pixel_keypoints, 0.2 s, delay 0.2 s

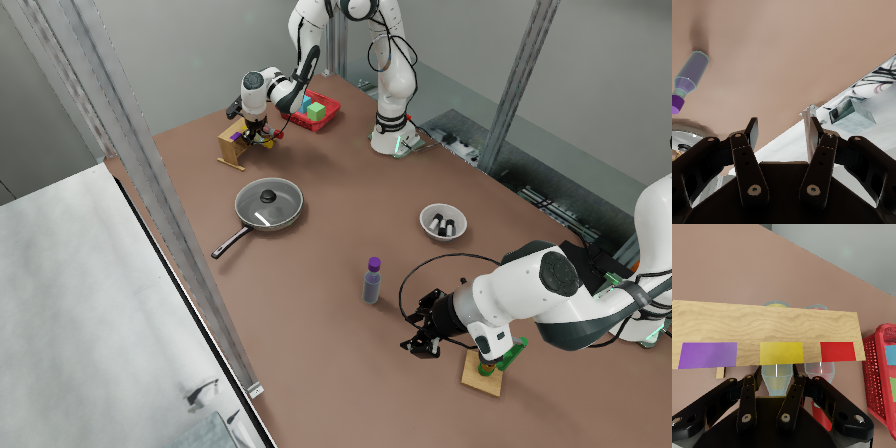R -338 -356 1638, -18 35 92, 50 -77 40, 51. L 152 229 831, -49 45 75, -29 72 -63, 59. Camera 1100, 0 -65 -76

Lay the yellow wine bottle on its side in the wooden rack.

R419347500413382499425362501 L611638500568685502575640498
